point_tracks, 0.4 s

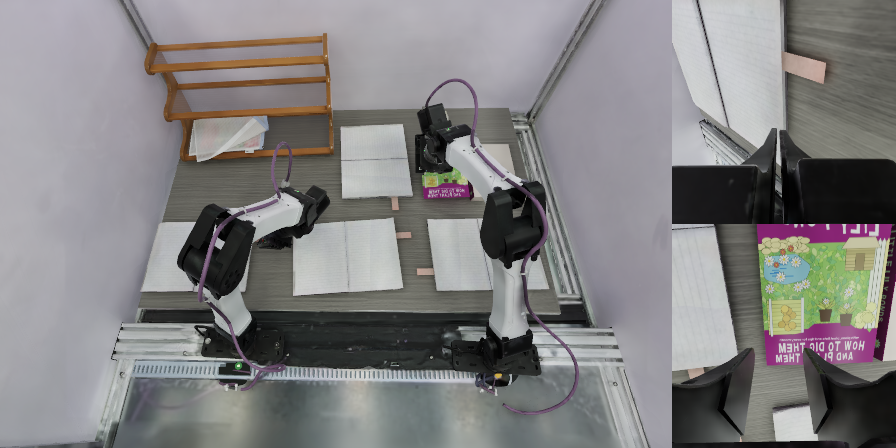R 269 -156 1043, 15 -6 99, 99 -1 -15, 39. L -198 49 993, -60 10 79, 77 33 55, 0. Camera 949, -5 -47 -88
0: (436.2, 164.9, 0.924)
1: (420.4, 169.4, 1.047)
2: (441.8, 168.7, 1.038)
10: (284.7, 239.1, 0.898)
11: (266.0, 243.4, 0.999)
12: (259.5, 241.1, 0.988)

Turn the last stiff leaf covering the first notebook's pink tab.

0: (436.2, 164.9, 0.924)
1: (420.5, 169.4, 1.047)
2: (441.8, 168.7, 1.038)
10: (285.1, 247.5, 0.934)
11: (263.7, 249.0, 1.029)
12: (257.7, 246.9, 1.017)
